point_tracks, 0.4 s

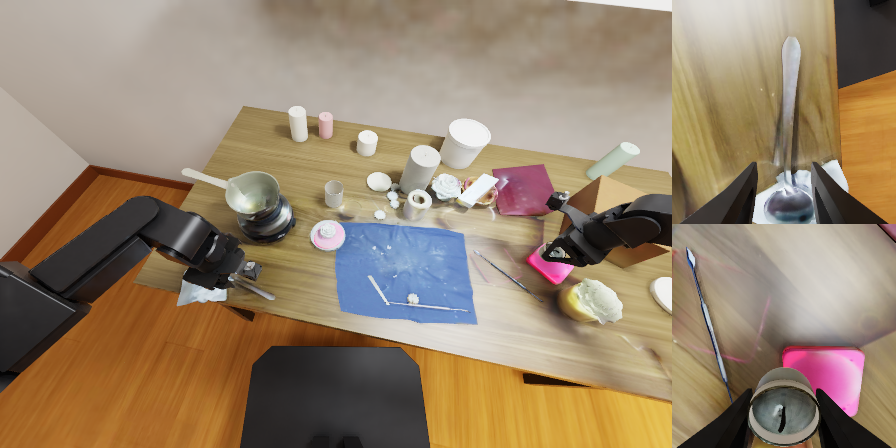R 479 60 560, -13 41 90, 81 -47 34, 42. L -217 113 544, 14 55 82, -33 81 -48, 35. Base. Camera 579, 2 -50 -86
0: (614.6, 230.0, 0.452)
1: (546.2, 258.7, 0.550)
2: (561.0, 244.4, 0.571)
10: (202.0, 250.8, 0.445)
11: (227.6, 288.7, 0.531)
12: (241.0, 265.1, 0.558)
base: (0.000, 0.000, 0.000)

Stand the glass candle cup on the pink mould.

0: (623.7, 235.9, 0.476)
1: (557.3, 260.0, 0.578)
2: (571.8, 248.6, 0.594)
10: (201.9, 250.9, 0.445)
11: (227.5, 288.9, 0.531)
12: (241.2, 264.9, 0.558)
base: (0.000, 0.000, -0.002)
